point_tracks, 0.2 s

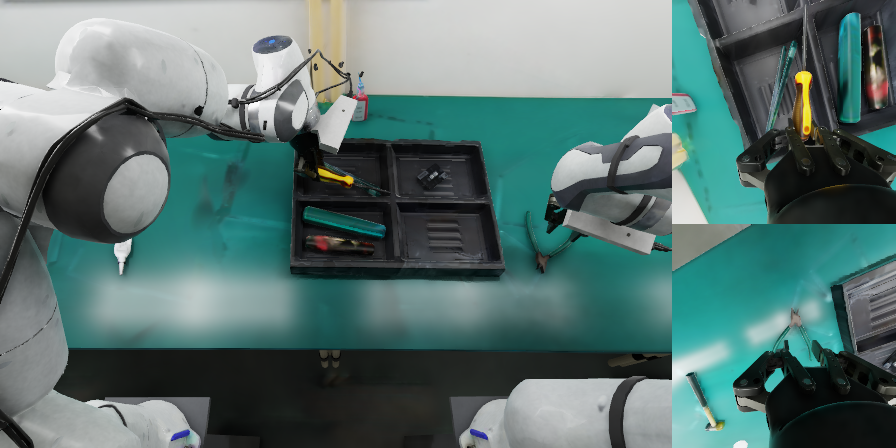R 475 17 850, 0 47 88, -91 -36 19, 44. L -42 -125 963, 19 51 84, -31 84 -44, 30. Camera 847, 1 -47 -88
0: (595.4, 202.1, 0.744)
1: (578.6, 237.5, 0.844)
2: (547.3, 226.4, 0.856)
10: (305.3, 136.5, 0.862)
11: (314.7, 179.8, 0.952)
12: (321.6, 163.1, 0.974)

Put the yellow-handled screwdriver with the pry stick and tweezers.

0: (595.4, 202.1, 0.744)
1: (578.7, 237.5, 0.844)
2: (547.3, 226.3, 0.856)
10: (303.3, 142.3, 0.890)
11: (313.2, 179.0, 0.987)
12: (315.8, 172.5, 0.996)
